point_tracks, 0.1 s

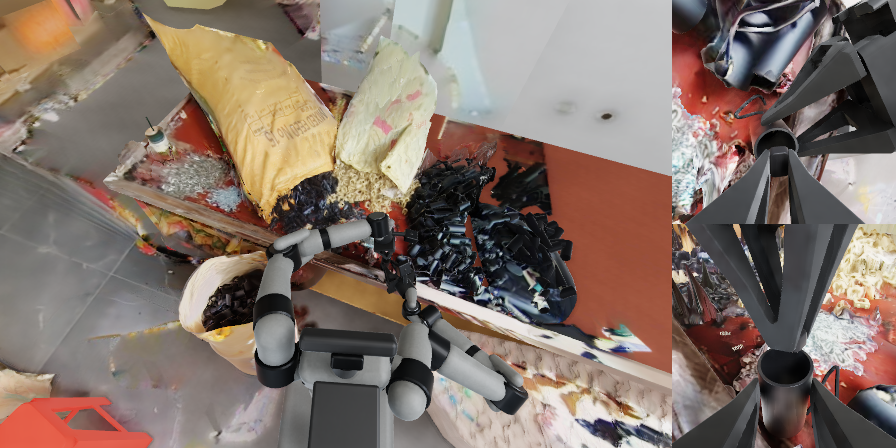R 184 144 1250, -44 -64 63, 89 -37 25, 31. L 177 109 1223, 21 70 68, -11 71 -70, 11. Camera 1174, 1 -53 -85
0: (406.9, 290.0, 1.175)
1: (381.5, 267.4, 1.244)
2: (393.8, 261.6, 1.257)
10: (382.8, 231.6, 1.142)
11: (386.8, 258.8, 1.213)
12: (386.9, 251.9, 1.234)

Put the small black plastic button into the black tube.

0: (406.9, 289.9, 1.175)
1: (382.2, 267.0, 1.245)
2: (393.1, 261.9, 1.256)
10: (381.5, 232.6, 1.142)
11: (385.9, 258.9, 1.215)
12: (386.0, 253.2, 1.233)
